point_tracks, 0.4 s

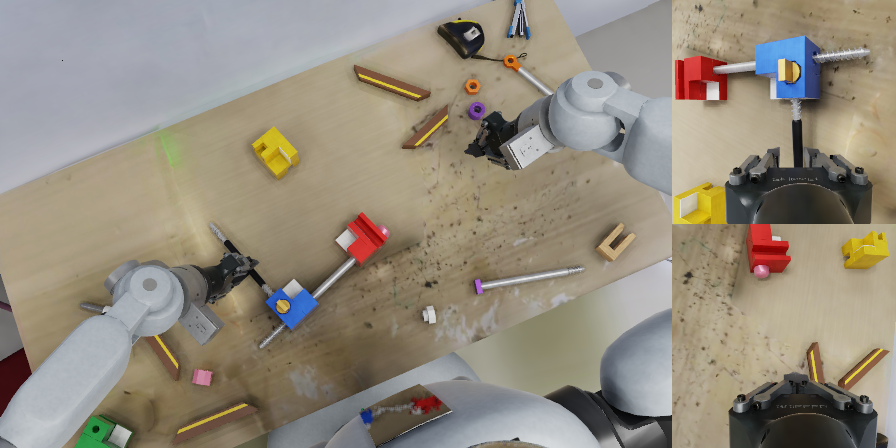R 225 -124 1155, -36 6 93, -53 -84 -15, 0. L -152 80 1208, 38 -9 92, -63 70 33, 30. Camera 1239, 0 -22 -98
0: (509.9, 138.6, 1.043)
1: (470.7, 156.2, 1.156)
2: (464.8, 146.2, 1.153)
10: (213.5, 280.3, 1.097)
11: (242.3, 278.4, 1.216)
12: (258.8, 259.5, 1.199)

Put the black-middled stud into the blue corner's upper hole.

0: (509.9, 138.5, 1.043)
1: (470.7, 156.2, 1.156)
2: (464.8, 146.2, 1.153)
10: (230.5, 268.1, 1.088)
11: (243.1, 280.4, 1.207)
12: (262.7, 260.5, 1.204)
